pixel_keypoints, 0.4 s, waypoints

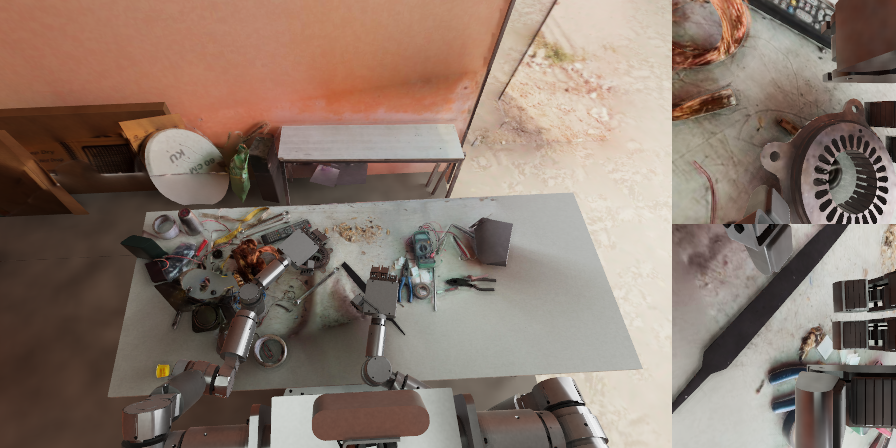R 125 223 1267, -5 27 96, -63 74 -24, 43, tips -59 -64 138, -68 -114 135, -44 -132 134, -6 -90 64. L -96 118 1367, -2 55 84, 25 -81 54, 83, tips -57 70 137, -88 181 129, -52 181 130, -11 105 32. Camera 1298, -1 -47 -88

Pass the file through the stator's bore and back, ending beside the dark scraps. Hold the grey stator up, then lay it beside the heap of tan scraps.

R545594497545587498532613496t500500500i500500500m500500500r500500500 L472524500477533498469566502t500501500i500500500m500501500
